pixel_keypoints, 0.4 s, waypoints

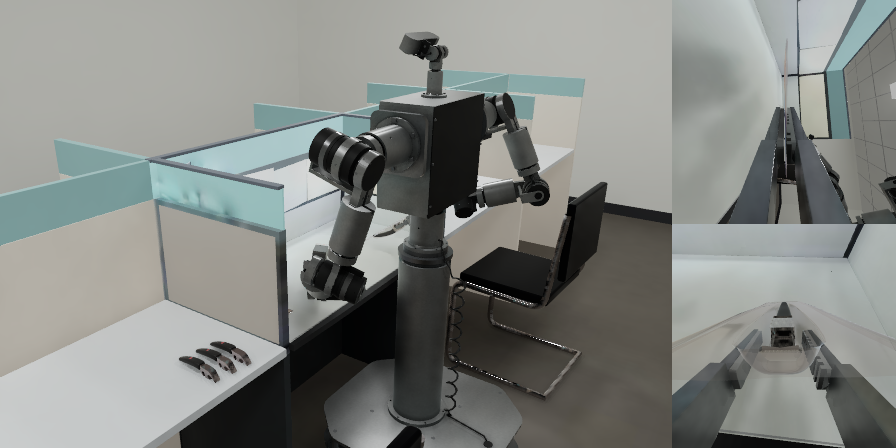R 255 5 2326, -70 41 59, 51 -28 81, 34. L -46 121 2007, 9 -24 97, 11 -96 -24, 2. Camera 906, 0 -94 -34

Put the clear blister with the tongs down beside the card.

R588482500563503506565501494 L487556529489546530488552528
